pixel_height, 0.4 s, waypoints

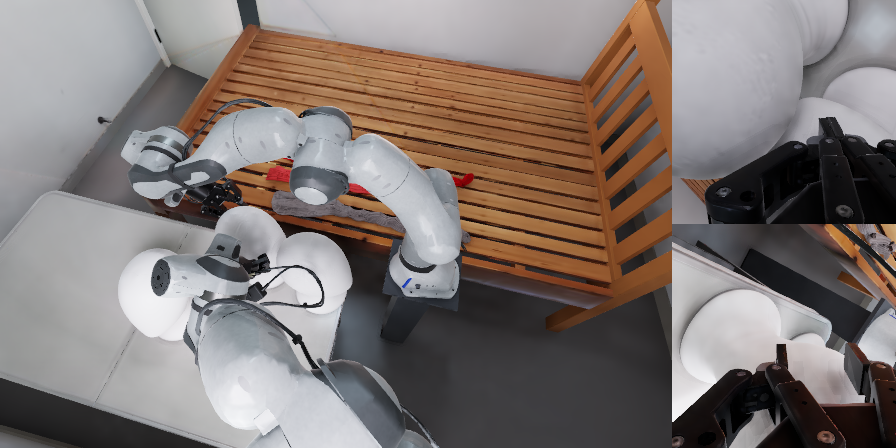R -291 898 582, 66 74 -11, 73 -60 32, 45. L -192 894 393, 40 82 41, -80 53 -28, 0. Camera 1290, 0 86 51, 100 0 0

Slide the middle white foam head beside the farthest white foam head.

R242215393501501501499 L263263395499500500501
